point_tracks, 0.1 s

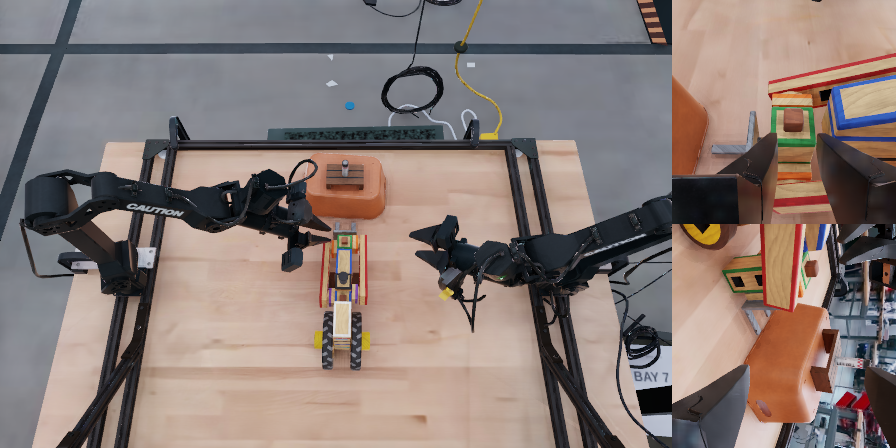R 166 41 940, -81 -23 55, -31 -63 -72, 60. L -22 21 963, 83 24 50, -2 91 -41, 20. Camera 1021, -1 -41 -91
0: (476.6, 260.8, 0.874)
1: (422.1, 256.0, 0.968)
2: (415.0, 232.4, 0.911)
10: (272.8, 219.7, 0.903)
11: (324.8, 243.2, 0.955)
12: (325.4, 225.3, 0.972)

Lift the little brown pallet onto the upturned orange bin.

0: (476.5, 260.7, 0.874)
1: (422.1, 256.0, 0.968)
2: (414.9, 232.4, 0.911)
10: (268.5, 220.3, 0.898)
11: (320.7, 252.7, 0.942)
12: (321.4, 217.1, 0.975)
